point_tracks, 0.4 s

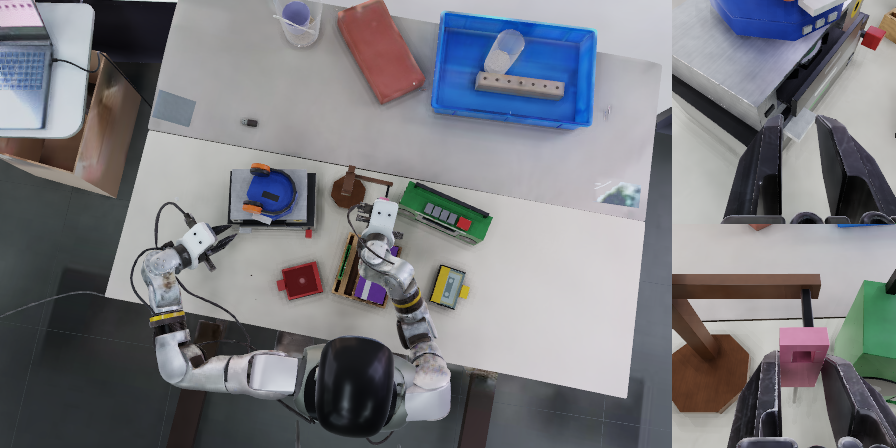R 101 -41 1266, 17 -69 70, 98 21 -3, 20. L -221 18 1231, 71 -40 58, 57 81 -14, 16. Camera 1333, 0 -16 -99
0: (375.8, 245.0, 1.182)
1: (373.5, 203.2, 1.266)
2: (391.6, 207.0, 1.265)
10: (181.3, 257.5, 1.161)
11: (235.3, 239.7, 1.228)
12: (226.0, 225.8, 1.233)

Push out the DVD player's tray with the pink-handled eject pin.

0: (377.3, 240.3, 1.184)
1: (378.4, 199.3, 1.268)
2: (391.1, 202.1, 1.267)
10: (181.3, 257.5, 1.161)
11: (235.2, 239.5, 1.228)
12: (226.2, 225.9, 1.233)
